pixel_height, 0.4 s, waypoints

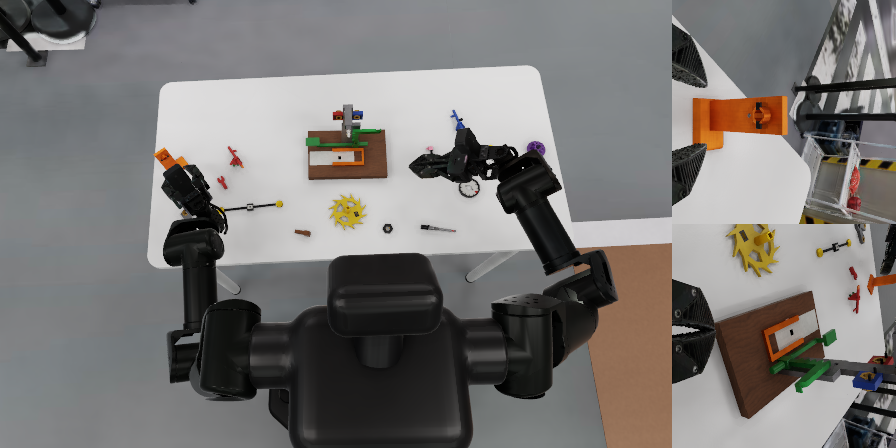R 202 1156 527, -78 58 22, 29 2 96, 0. L -457 1193 526, -54 49 68, 78 0 62, 50. Camera 1250, -1 95 30, 100 1 0

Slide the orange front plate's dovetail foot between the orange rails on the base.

R413167095 L171166027499500500499
